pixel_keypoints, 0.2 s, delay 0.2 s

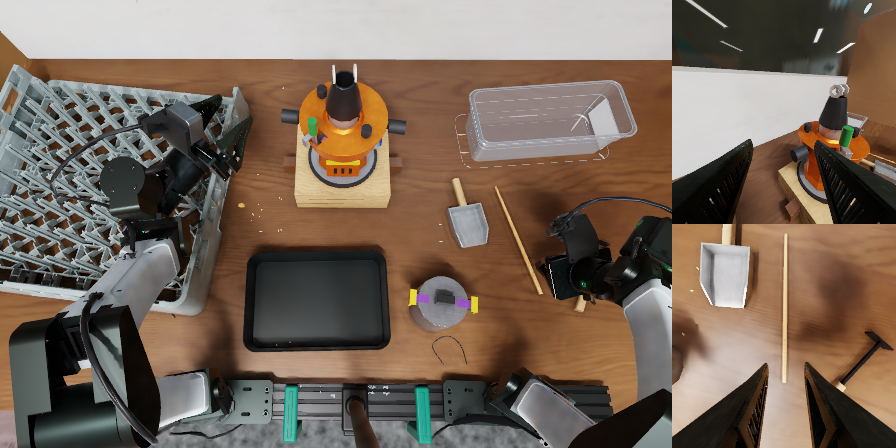R 392 75 727, -9 -7 99, 97 -25 7, 35. L -158 -169 606, 60 -78 17, 79 57 -21, 60. Camera 789, 0 -33 -94

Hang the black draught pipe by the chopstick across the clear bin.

R759583505698568504723559504 L344423498418356496377312498
